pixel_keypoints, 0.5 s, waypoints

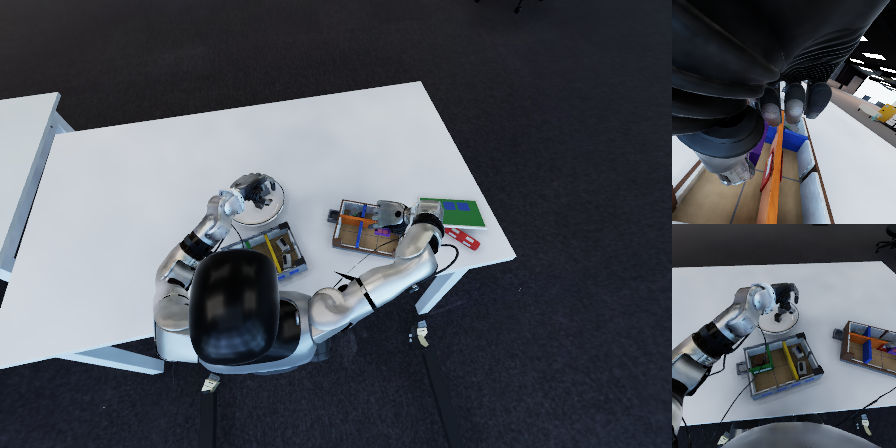R 131 10 869, 6 26 96, 98 19 -11, 40, tips -14 -70 135, -14 -124 133, 0 -81 80, 14 -82 76, 29 -85 72. L -177 -80 870, 54 34 77, 11 -94 34, 27, tips -7 73 134, -10 113 132, 0 80 80, 14 84 74, 31 84 74. Camera 831, 0 -50 -87

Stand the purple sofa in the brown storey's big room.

R551493519544510513551512518t500501500i500500500m500500500 L402427500437443502434470499t500501500i500499500m500500500r500500500
